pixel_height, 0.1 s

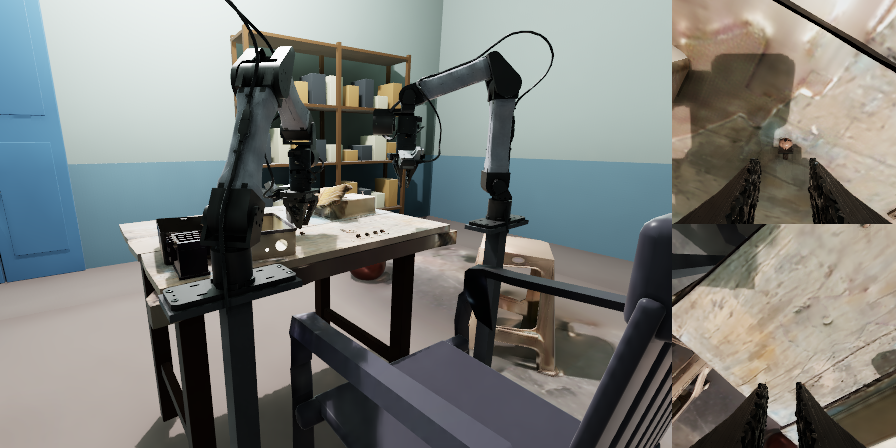R 205 118 1043, -1 100 1, -100 -1 -1, 19. L -93 210 916, 0 100 0, 47 0 88, 31. Camera 245, 0 23 97, 100 0 0

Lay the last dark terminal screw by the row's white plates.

R404183128500500500501 L302227024500499500501
